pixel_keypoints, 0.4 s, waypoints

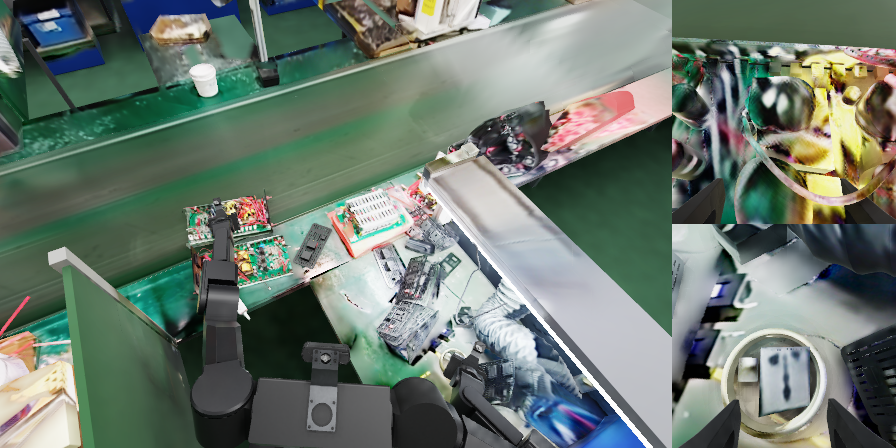R 386 429 1095, 26 3 97, 87 43 -25, 47. L -444 -14 1432, -25 -20 95, 95 -24 20, 61. Camera 1227, 3 -56 -83

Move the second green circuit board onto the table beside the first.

R629731500614699501637718499 L389503501397492498385497503
